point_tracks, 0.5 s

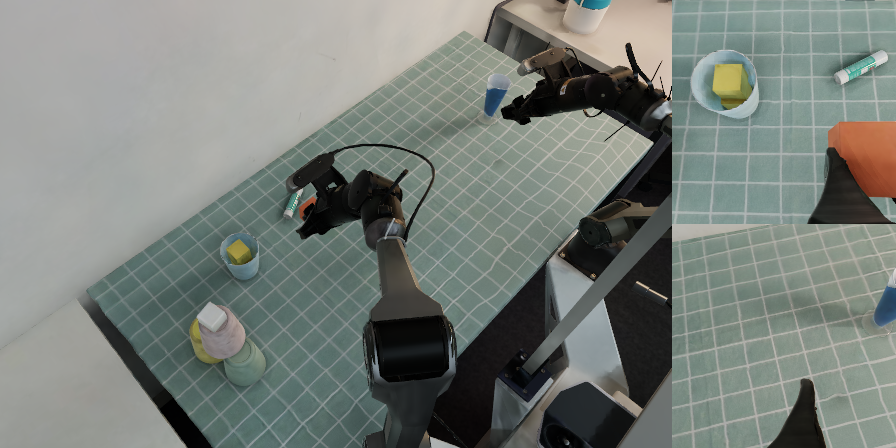R 371 -239 1071, -35 -5 94, 85 -44 29, 60. L -36 -19 959, -42 10 90, 71 -58 39, 28. Camera 985, 0 -54 -84
0: (564.7, 95.3, 0.959)
1: (505.0, 113.1, 1.059)
2: (534.6, 98.2, 1.083)
10: (344.4, 204.7, 0.851)
11: (325.4, 206.2, 0.969)
12: (306.2, 221.3, 0.950)

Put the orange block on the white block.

0: (564.6, 95.2, 0.959)
1: (504.9, 113.1, 1.059)
2: (534.7, 98.1, 1.083)
10: (324.4, 227.7, 0.792)
11: (303.7, 229.9, 0.907)
12: (287.0, 245.0, 0.890)
